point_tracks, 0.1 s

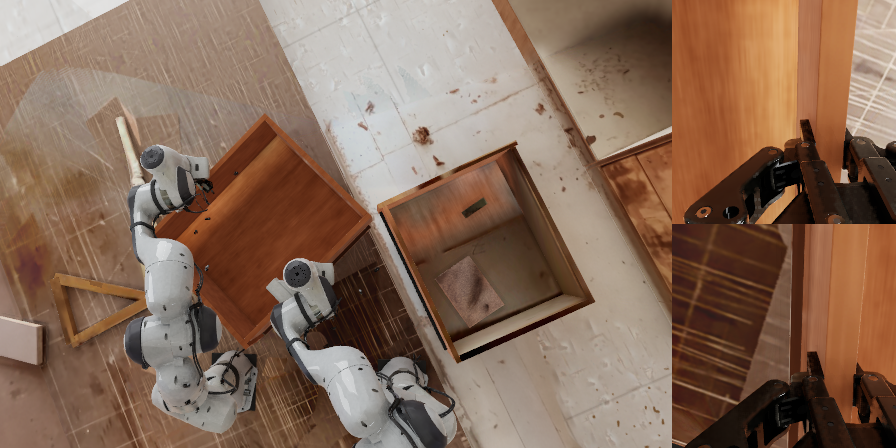R -89 177 1342, 2 15 99, -73 -67 11, 20. L -453 -148 1403, 9 8 99, -74 -67 13, 20. Camera 1500, -9 -7 -99
0: (306.1, 276.1, 1.223)
1: (313.6, 281.0, 1.340)
2: (305.0, 272.8, 1.344)
10: (190.8, 174.6, 1.284)
11: (202.4, 178.0, 1.405)
12: (210.2, 185.4, 1.400)

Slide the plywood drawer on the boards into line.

0: (305.7, 275.2, 1.219)
1: (311.2, 278.2, 1.336)
2: (306.7, 274.1, 1.339)
10: (190.9, 174.2, 1.279)
11: (204.7, 179.2, 1.399)
12: (208.8, 182.9, 1.397)
